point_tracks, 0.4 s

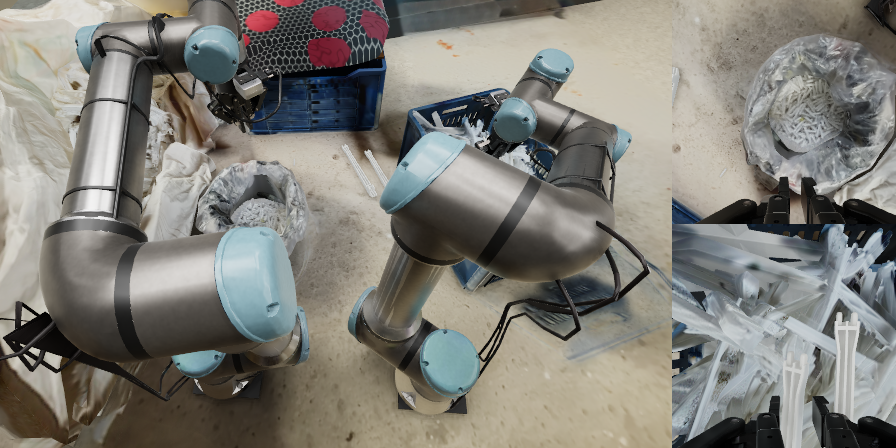R 406 -169 989, -4 45 89, 95 -27 18, 30. L -207 -226 840, -2 50 86, -79 52 -32, 14. Camera 953, 0 -52 -85
0: (508.0, 130.6, 0.882)
1: (479.5, 163.2, 0.984)
2: (495.8, 158.7, 0.993)
10: (233.4, 80.3, 0.736)
11: (238.5, 127.8, 0.834)
12: (251.4, 121.4, 0.845)

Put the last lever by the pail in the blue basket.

0: (500.4, 108.7, 0.838)
1: (475.1, 149.6, 0.934)
2: (492.0, 144.4, 0.943)
10: (233.5, 80.4, 0.736)
11: (238.5, 127.9, 0.835)
12: (251.5, 121.4, 0.845)
